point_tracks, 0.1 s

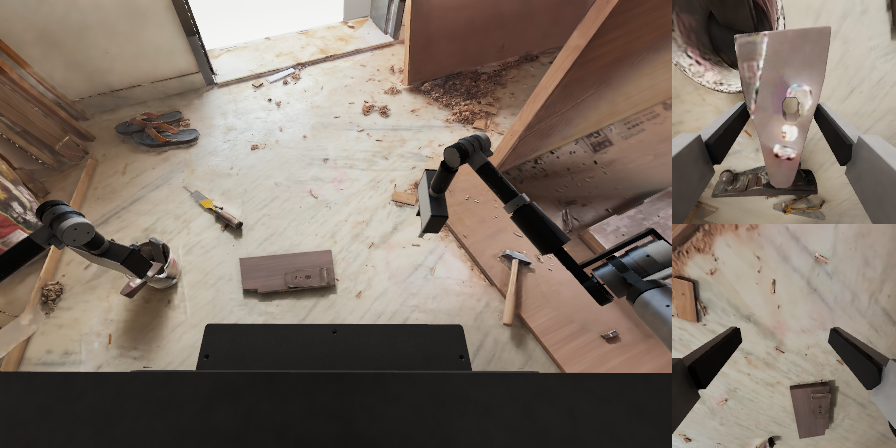R 256 -1 886, -1 50 86, -5 86 -50, 69. L -537 142 794, -2 56 83, 95 26 -15, 51. Base. Camera 954, 1 -51 -86
0: (431.6, 201.2, 0.782)
1: (418.7, 211.5, 0.908)
2: (421.4, 236.7, 0.863)
10: (111.8, 255.7, 0.694)
11: (150.3, 279.9, 0.788)
12: (128.2, 272.4, 0.799)
base: (0.000, 0.000, 0.000)

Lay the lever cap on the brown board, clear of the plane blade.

0: (431.6, 201.3, 0.782)
1: (418.7, 211.8, 0.908)
2: (421.4, 236.4, 0.864)
10: (111.8, 255.7, 0.694)
11: (147.6, 279.0, 0.789)
12: (131.0, 273.4, 0.798)
base: (0.008, -0.004, -0.020)
